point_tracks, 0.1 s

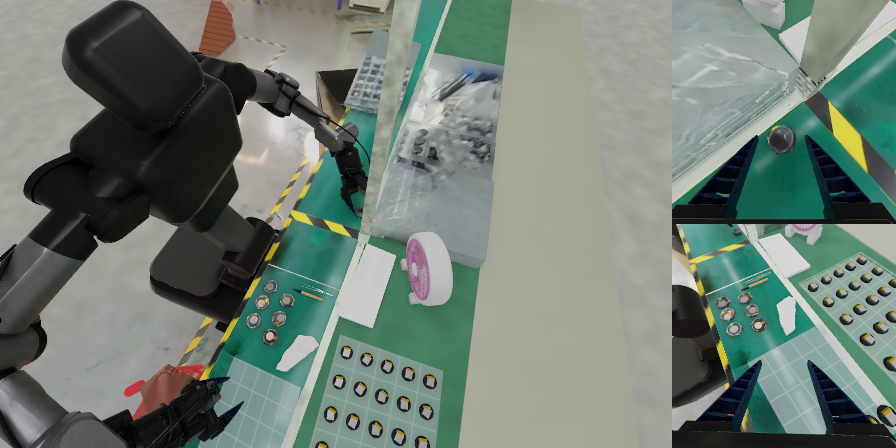R -261 421 701, 50 3 87, 64 67 -39, 65. L 97 -69 1099, 31 83 46, -85 46 -26, 65. Camera 962, 0 -51 -86
0: (185.4, 420.3, 0.596)
1: (223.5, 377.8, 0.717)
2: (240.2, 408.5, 0.684)
10: (352.3, 178.6, 1.043)
11: (351.7, 211.2, 1.088)
12: (369.7, 201.6, 1.110)

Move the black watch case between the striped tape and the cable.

0: (185.4, 420.2, 0.597)
1: (223.3, 377.5, 0.718)
2: (240.3, 408.6, 0.684)
10: (352.0, 181.6, 1.056)
11: (351.5, 213.8, 1.100)
12: (369.3, 204.2, 1.123)
